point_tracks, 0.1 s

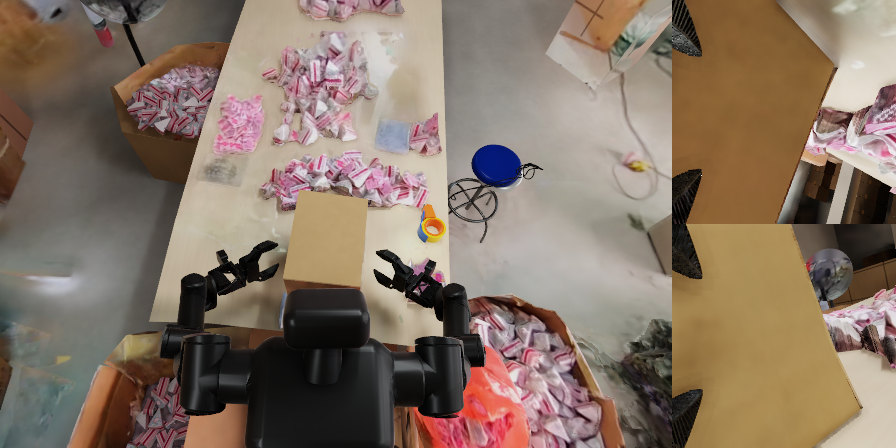R 124 127 1459, -77 -44 46, -2 74 67, 95. L -192 105 1466, 77 -35 54, 6 -80 -60, 95. Camera 1546, 1 -46 -89
0: (398.1, 275.6, 1.404)
1: (371.4, 248.1, 1.420)
2: (368.9, 269.6, 1.498)
10: (254.4, 266.3, 1.401)
11: (282.9, 240.7, 1.431)
12: (283.6, 264.4, 1.500)

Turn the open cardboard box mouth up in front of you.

0: (398.2, 275.7, 1.404)
1: (371.5, 248.2, 1.421)
2: (369.0, 269.7, 1.498)
10: (254.4, 266.3, 1.401)
11: (282.9, 241.0, 1.432)
12: (283.6, 264.1, 1.499)
